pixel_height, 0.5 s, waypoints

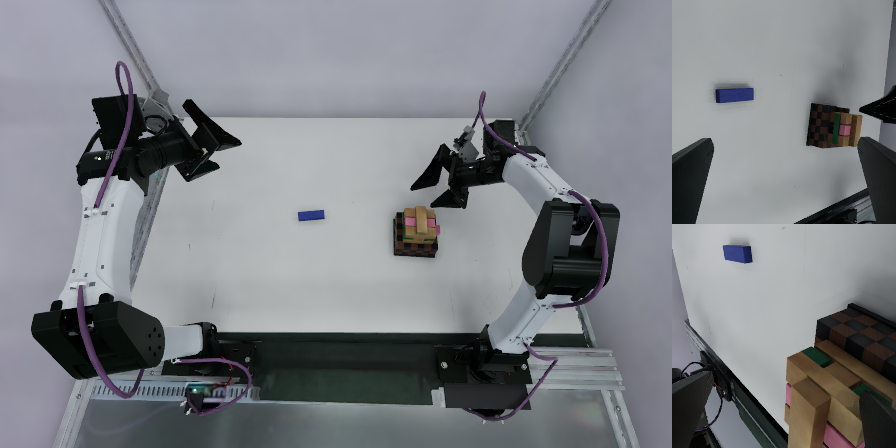R 219 720 482, -68 66 31, 67 73 -9, 92. L -240 553 475, 44 51 74, 69 -72 9, 92. Camera 852, -1 88 48, 100 1 0

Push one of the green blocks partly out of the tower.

R426195122505499502500 L222152299
